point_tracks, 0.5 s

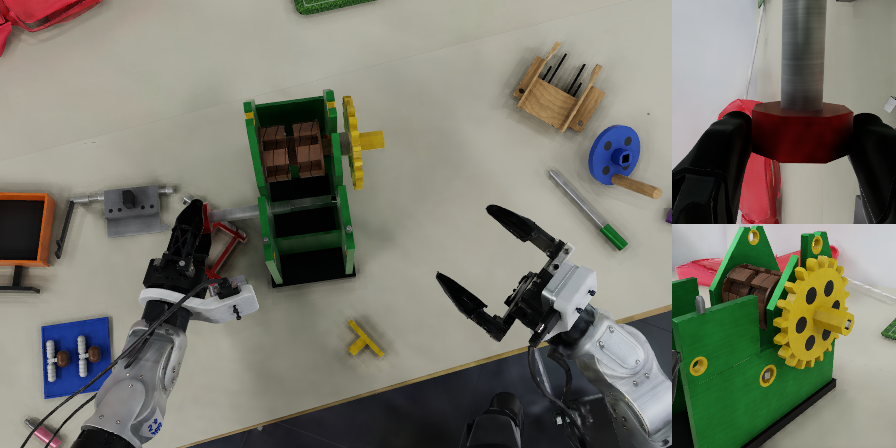R 132 24 688, -79 -62 5, 61 -76 21, 81. L -152 -4 791, 21 -87 45, 3 47 88, 32. Camera 835, 0 -25 -97
0: (569.4, 324.8, 0.682)
1: (440.9, 288.6, 0.677)
2: (499.7, 209.1, 0.699)
10: (166.7, 319.7, 0.737)
11: (205.0, 231.0, 0.814)
12: (196.0, 209.2, 0.768)

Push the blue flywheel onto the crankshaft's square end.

0: (569.4, 324.5, 0.682)
1: (440.5, 289.0, 0.677)
2: (499.9, 208.6, 0.699)
10: (188.9, 316.8, 0.737)
11: (223.9, 222.2, 0.800)
12: (220.9, 213.8, 0.782)
